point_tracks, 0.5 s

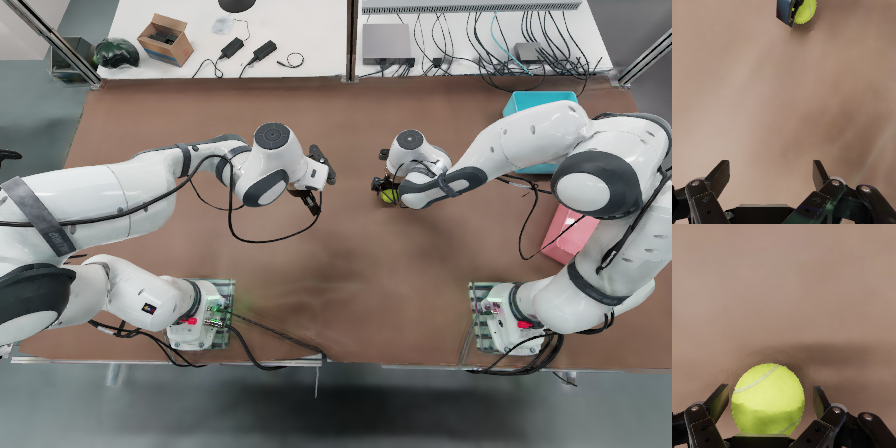R 206 -112 1104, 2 33 95, 100 8 -4, 85. L -84 -74 900, 13 27 95, 51 81 -30, 84. Camera 1035, -2 -33 -94
0: (395.8, 179.7, 0.991)
1: (376.4, 193.5, 1.107)
2: (404.0, 195.5, 1.102)
10: (299.3, 184.8, 0.786)
11: (317.2, 213.6, 0.885)
12: (301.1, 187.2, 0.916)

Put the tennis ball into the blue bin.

0: (395.4, 179.5, 0.993)
1: (383.6, 193.9, 1.107)
2: (396.2, 194.8, 1.105)
10: (299.3, 184.8, 0.786)
11: (317.2, 213.7, 0.885)
12: (301.1, 187.1, 0.916)
